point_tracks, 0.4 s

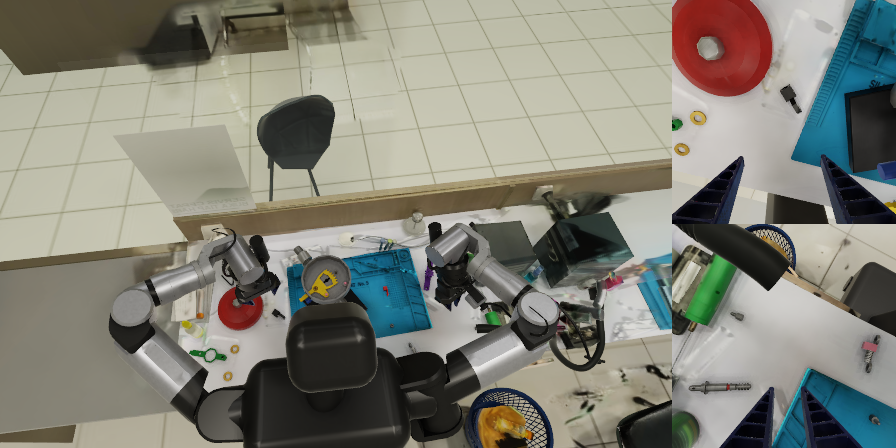R 364 257 1174, 27 75 60, -80 52 -28, 24. L -227 231 1183, 2 49 87, 88 -42 21, 66. Camera 1323, -2 -51 -86
0: (449.7, 281.3, 1.102)
1: (458.3, 302.6, 1.181)
2: (448.2, 310.9, 1.168)
10: (255.3, 284.4, 1.079)
11: (276.0, 291.6, 1.192)
12: (250.6, 304.2, 1.174)

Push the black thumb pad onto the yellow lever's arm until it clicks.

0: (449.7, 281.2, 1.102)
1: (458.3, 302.4, 1.181)
2: (448.0, 310.8, 1.168)
10: (263.7, 291.4, 1.125)
11: (281.3, 296.0, 1.242)
12: (259.8, 312.7, 1.215)
